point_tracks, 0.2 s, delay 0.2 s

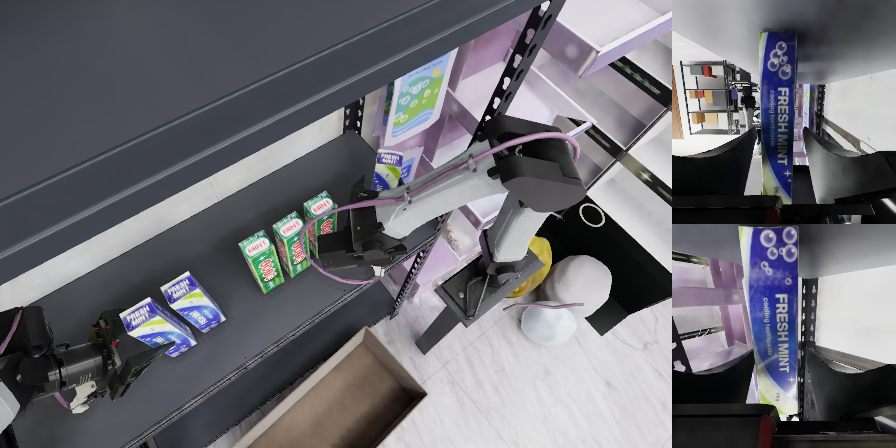R 93 -82 811, 9 -52 85, -99 -14 3, 68. L -300 182 681, 64 -8 76, -56 -73 40, 63. Camera 795, 0 -47 -88
0: (382.4, 212.6, 0.708)
1: (404.0, 186.1, 0.809)
2: (360.4, 180.1, 0.812)
10: (78.2, 354.8, 0.589)
11: (149.2, 311.7, 0.697)
12: (168.1, 352.6, 0.665)

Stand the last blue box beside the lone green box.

0: (385.2, 211.9, 0.707)
1: (390.3, 181.6, 0.807)
2: (378.5, 180.4, 0.808)
10: (55.2, 373.9, 0.557)
11: (125.3, 318.1, 0.666)
12: (151.1, 359.4, 0.643)
